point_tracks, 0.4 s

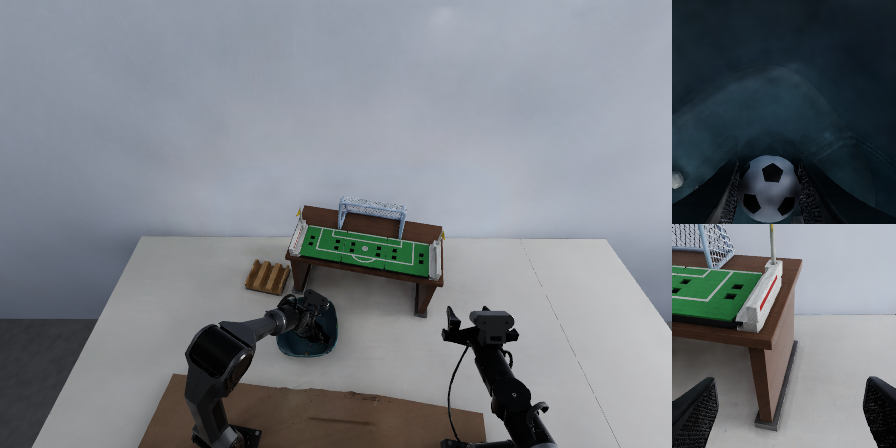R 320 214 774, -1 -46 89, 100 1 2, 80. L -79 331 992, 12 47 88, 86 40 -33, 34. Camera 987, 1 -66 -75
0: (489.8, 353.0, 0.668)
1: (447.6, 312.2, 0.773)
2: (488.5, 312.3, 0.775)
10: (302.6, 323.3, 0.887)
11: (317.9, 335.3, 0.983)
12: (303.5, 326.5, 1.001)

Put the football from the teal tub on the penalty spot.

0: (490.3, 352.8, 0.666)
1: (448.2, 311.4, 0.771)
2: (489.7, 311.6, 0.772)
10: (301.4, 310.8, 0.822)
11: (313.8, 321.0, 0.925)
12: (308.1, 317.5, 0.932)
